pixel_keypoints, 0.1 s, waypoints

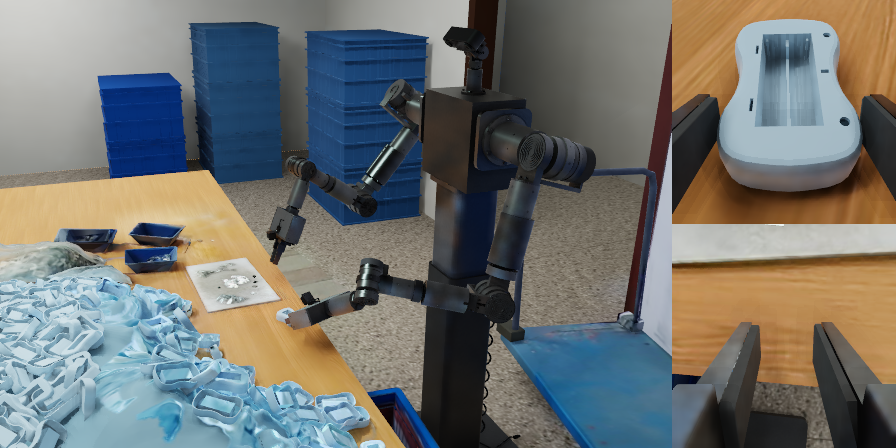R -192 111 2088, -34 94 6, -41 -21 89, 20. L -104 250 1785, -59 26 77, 73 -24 64, 51. Camera 867, 0 -94 -34

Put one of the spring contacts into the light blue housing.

R449505487436560488433556484 L487627500470633498454643503
